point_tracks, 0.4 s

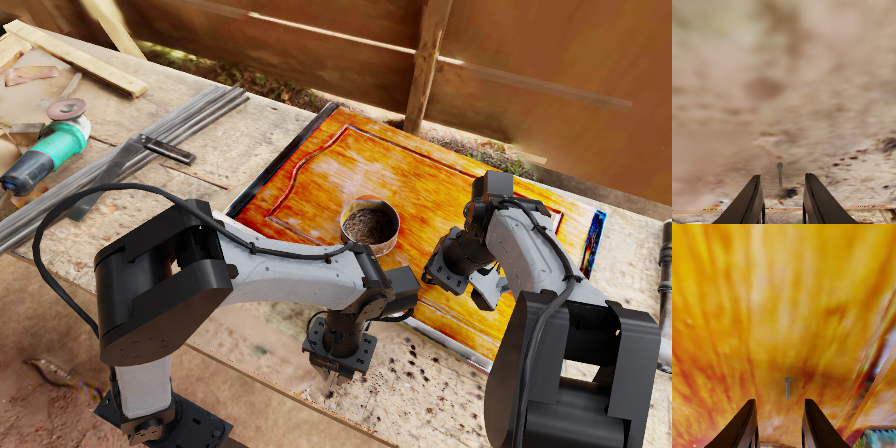R 173 89 714, -29 38 88, -53 71 -47, 24. L -3 248 646, -12 80 59, 93 29 -21, 20. Camera 691, 0 -57 -82
0: (470.0, 252.6, 0.608)
1: (436.2, 264.0, 0.724)
2: (426.2, 282.6, 0.704)
10: (343.3, 328.5, 0.575)
11: (345.7, 379.8, 0.642)
12: (322.7, 370.6, 0.651)

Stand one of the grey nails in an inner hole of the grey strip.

0: (467.7, 258.1, 0.617)
1: (433.8, 269.4, 0.733)
2: (424.4, 287.6, 0.712)
10: (341.6, 331.2, 0.582)
11: (343.0, 381.7, 0.648)
12: (321.2, 372.9, 0.656)
